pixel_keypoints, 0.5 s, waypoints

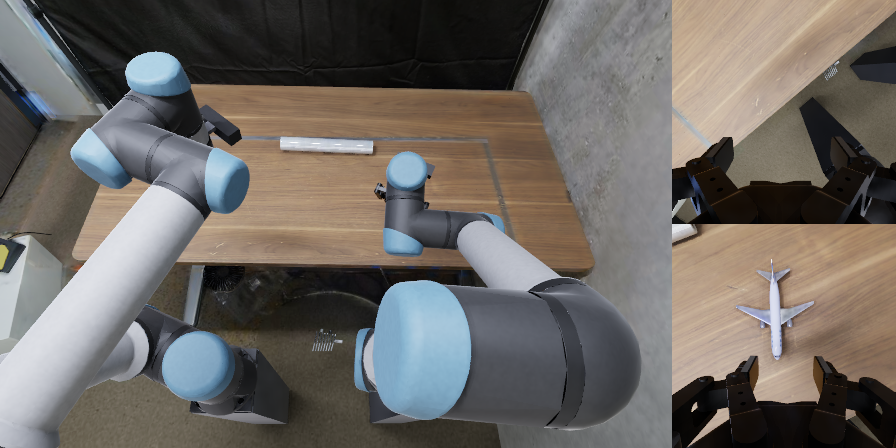R 170 -50 969, 12 18 98, 90 39 -18, 50. L -259 -66 760, -3 50 87, 75 58 -31, 85. Camera 941, 2 -50 -86

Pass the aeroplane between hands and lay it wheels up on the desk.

R559469551546474545570486547
